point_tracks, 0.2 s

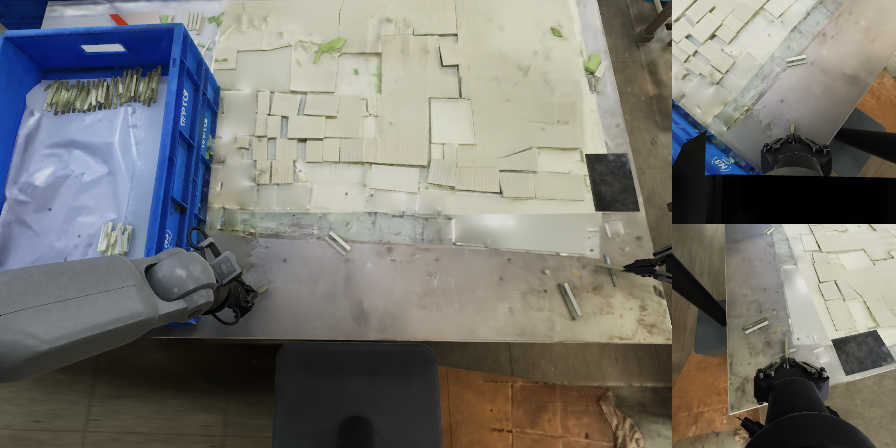R 600 94 803, -36 18 92, 22 -94 27, 6. L -171 149 823, 20 19 96, 59 76 -27, 6. Camera 848, -5 -28 -96
0: (696.4, 264.4, 0.693)
1: (626.1, 275.5, 0.799)
2: (626.3, 263.1, 0.807)
10: (229.3, 293.2, 0.708)
11: (258.6, 299.0, 0.820)
12: (252.0, 289.2, 0.827)

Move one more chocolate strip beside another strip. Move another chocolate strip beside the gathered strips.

0: (700.0, 270.2, 0.686)
1: (628.1, 276.5, 0.795)
2: (629.8, 266.0, 0.801)
10: (236.8, 284.5, 0.706)
11: (264.5, 291.8, 0.818)
12: (260.3, 282.9, 0.823)
